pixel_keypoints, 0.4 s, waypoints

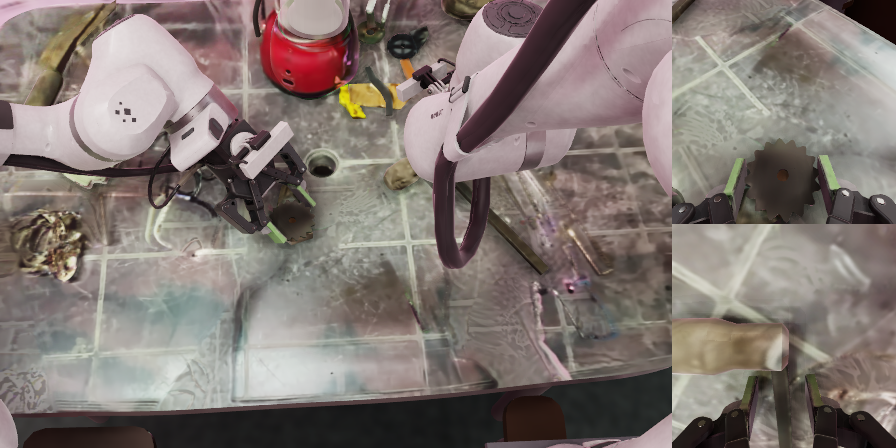R 176 -71 969, -3 42 90, 78 -55 29, 46. L -61 -6 914, 61 68 41, -57 73 -38, 66. Camera 854, 4 -42 -90

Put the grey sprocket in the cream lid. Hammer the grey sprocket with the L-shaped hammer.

R632365496610435504620424490 L403405500448511508468477492
